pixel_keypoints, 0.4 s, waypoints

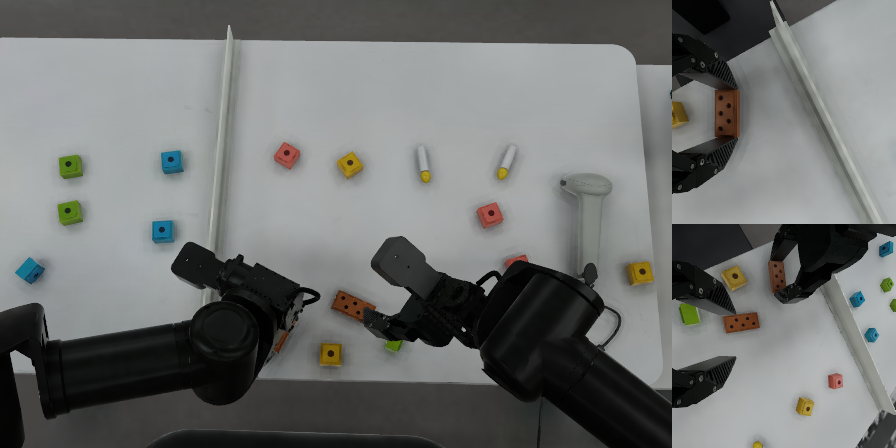R 68 106 1096, -41 -3 91, 58 -78 24, 57. L -87 162 1150, 0 32 95, 47 -84 28, 63. Camera 1155, 0 -31 -95

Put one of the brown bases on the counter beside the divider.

R581620503526641502550579501 L432580488451580488425638492
